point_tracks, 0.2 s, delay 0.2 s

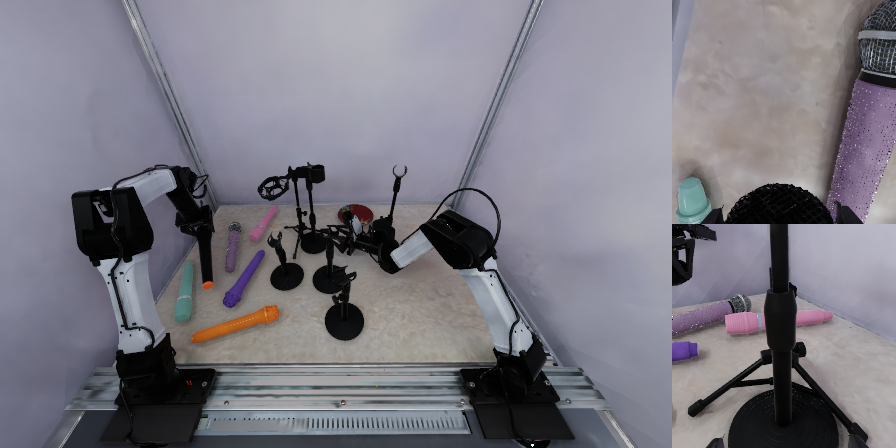R -6 33 831, -87 -27 40, 48 -57 66, 57. L -471 27 823, -1 65 76, 93 -28 25, 51. Camera 662, 0 -76 -65
0: (365.3, 243.4, 0.782)
1: (329.0, 239.8, 0.805)
2: (339.6, 226.9, 0.856)
10: (187.9, 207.8, 0.732)
11: (214.5, 228.7, 0.832)
12: (193.3, 234.4, 0.814)

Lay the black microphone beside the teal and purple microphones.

0: (365.3, 243.5, 0.782)
1: (329.0, 239.9, 0.805)
2: (339.6, 226.9, 0.856)
10: (191.3, 218.6, 0.766)
11: (209.0, 242.2, 0.851)
12: (200.0, 244.6, 0.842)
